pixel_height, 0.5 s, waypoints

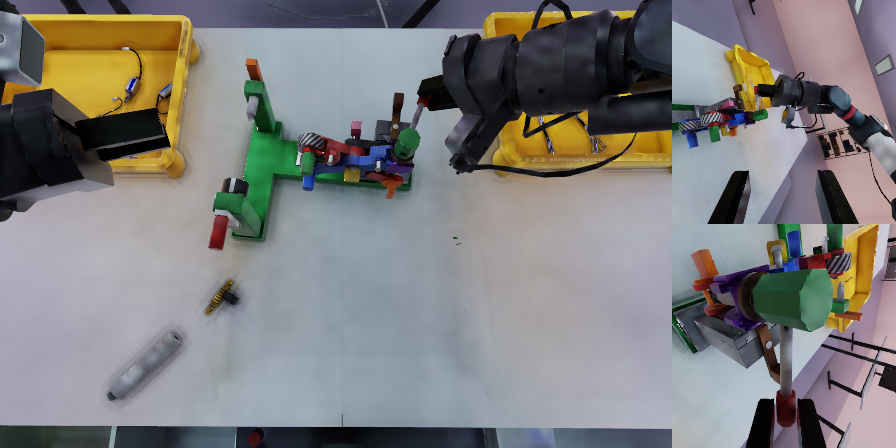R 122 415 303, -69 66 29, -62 -75 24, 13. L -154 279 168, 91 22 36, 34 -89 -31, 45. Camera 602, 0 96 29, 100 0 0

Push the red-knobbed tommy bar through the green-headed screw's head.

R428099186500500500495 L157131323500500500501
